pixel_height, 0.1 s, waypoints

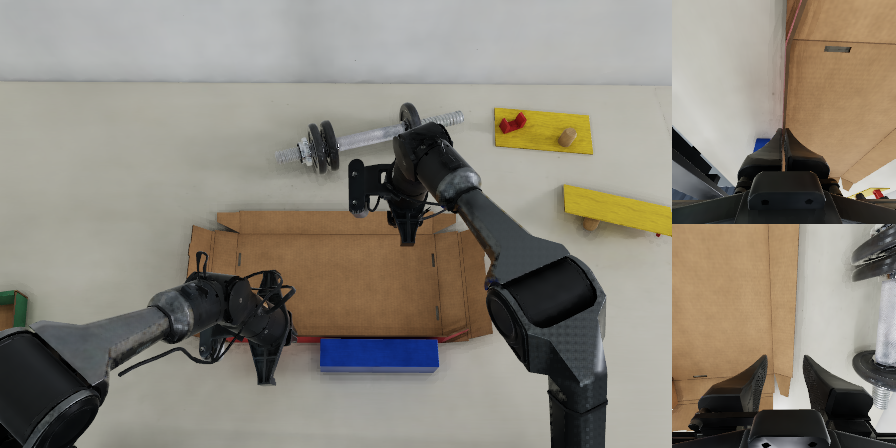R 115 836 415, 0 99 11, 0 -11 99, 46. L -65 869 209, 32 95 1, 0 -1 100, 3. Camera 909, 1 91 42, 100 -1 0

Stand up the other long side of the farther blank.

R400210071499499499501 L288336039500500499497
